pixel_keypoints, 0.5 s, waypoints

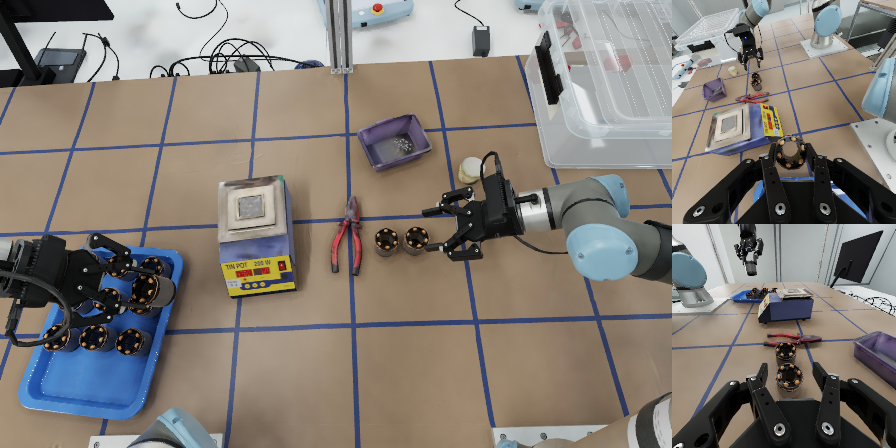R 181 13 761, -85 19 49, 4 -91 41, 72. L -312 104 613, 69 27 67, -12 96 -27, 49. Camera 793, -6 -41 -91

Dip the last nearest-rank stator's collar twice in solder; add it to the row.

R652493500591544498588477502 L259556431353581420354554412
